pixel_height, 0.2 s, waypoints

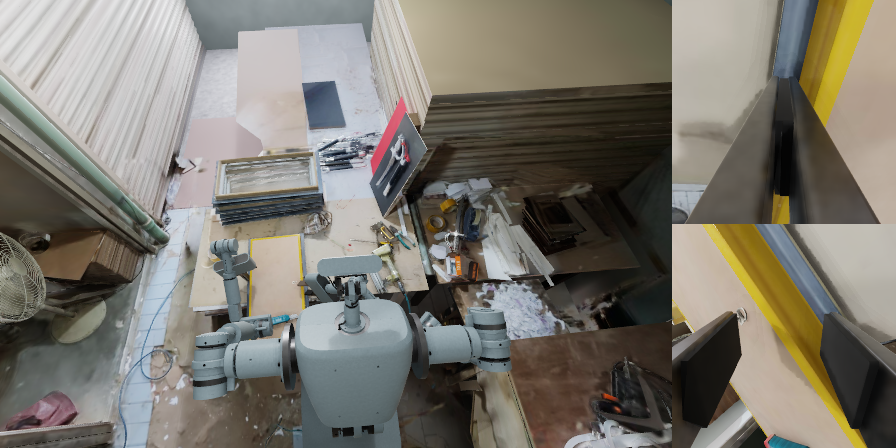R -154 1322 427, -66 71 25, 54 67 -51, 50. L -426 1341 483, 15 99 -5, 95 -13 27, 0. Camera 1375, -1 87 50, 100 1 0

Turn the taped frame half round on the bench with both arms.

R301290056501499502501 L248275033502503500500
